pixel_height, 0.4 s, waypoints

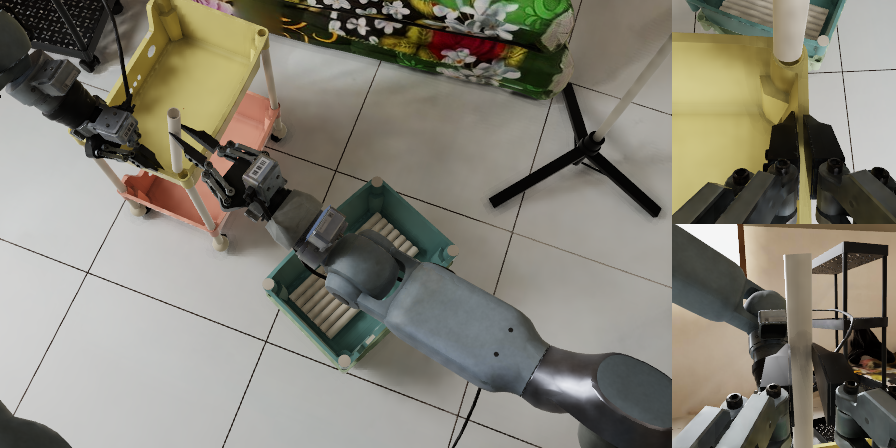R -200 752 388, -80 -25 55, 57 0 82, 15. L -282 955 428, 57 78 -24, -39 0 -92, 5. Camera 1334, 0 94 33, 100 0 0

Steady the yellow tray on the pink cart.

R185138570500500500485 L159169380500500500495
